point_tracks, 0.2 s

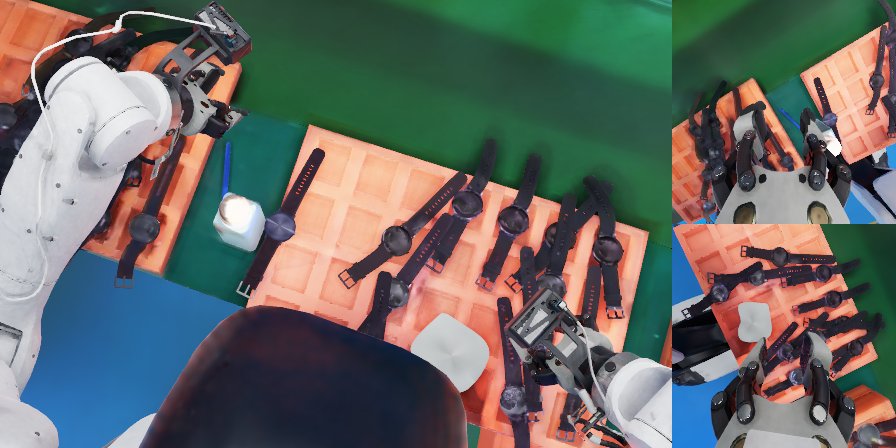R 247 132 1066, -46 -31 83, 69 -71 12, 47. L -145 -160 1087, 41 -19 89, 68 71 -16, 45. Camera 1218, 0 -22 -97
0: (597.5, 370.4, 0.966)
1: (511.9, 347.1, 1.062)
2: (547.1, 308.8, 1.070)
10: (170.4, 106.4, 0.980)
11: (241.2, 118.0, 1.081)
12: (208.4, 83.6, 1.092)

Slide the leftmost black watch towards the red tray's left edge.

0: (597.1, 352.5, 0.968)
1: (516.5, 345.7, 1.068)
2: (536.1, 310.7, 1.077)
10: (201.8, 111.1, 0.985)
11: (263.6, 126.3, 1.091)
12: (232.7, 95.7, 1.102)
